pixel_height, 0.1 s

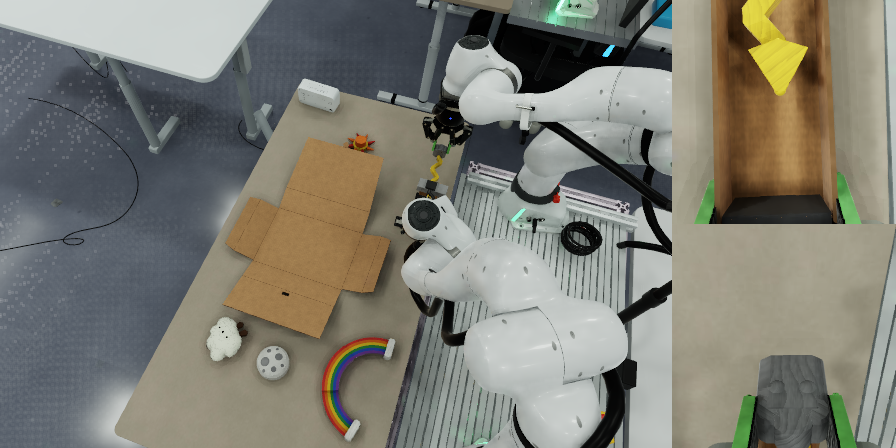R 306 1059 886, -2 100 -6, 96 0 -29, 38. L 236 1149 662, 14 89 43, 96 -1 -29, 56. Camera 1169, 0 86 51, 100 0 0

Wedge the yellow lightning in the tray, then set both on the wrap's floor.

R441150106502500499463 L420230020500500500460
